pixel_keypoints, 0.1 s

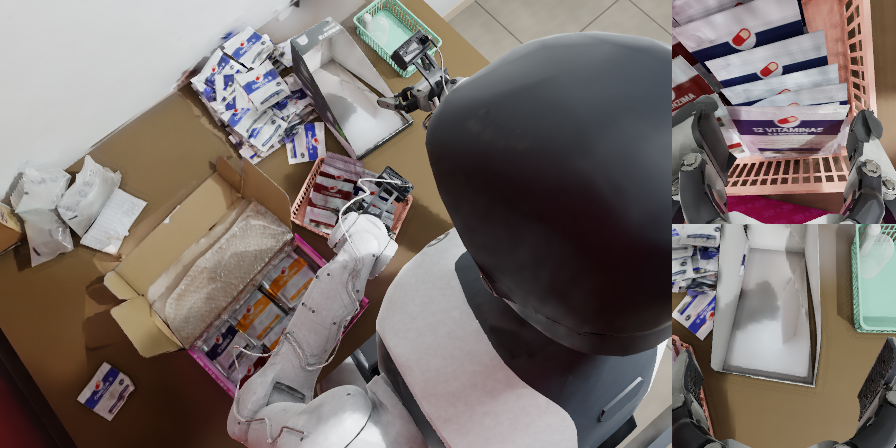R 127 -287 1043, -59 -39 71, 71 -67 22, 120. L 76 -7 1106, 14 -18 97, 79 61 0, 88. Camera 1125, 0 -26 -96

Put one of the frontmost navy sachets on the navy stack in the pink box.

L530511508551515507517476507
